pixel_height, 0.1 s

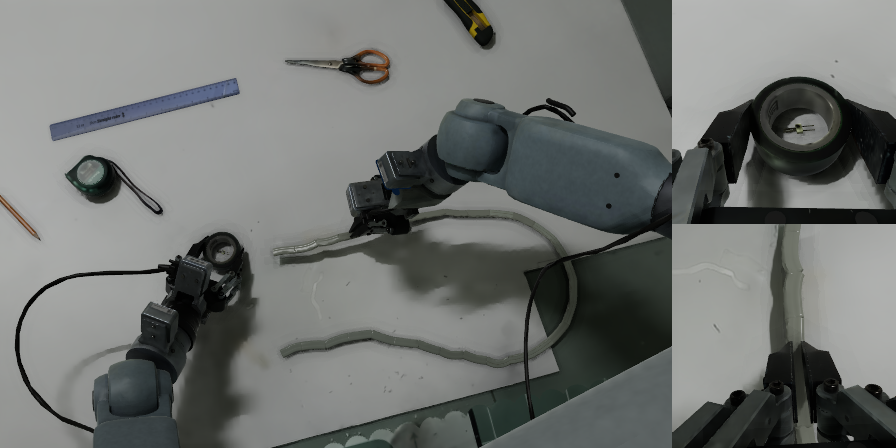R 28 1155 353, -49 86 -14, -26 0 96, 6. L -173 1179 337, 29 50 82, 94 0 -33, 57. Camera 1194, 0 95 30, 100 0 0

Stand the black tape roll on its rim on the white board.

R354233038500500500494 L220245033496496495488
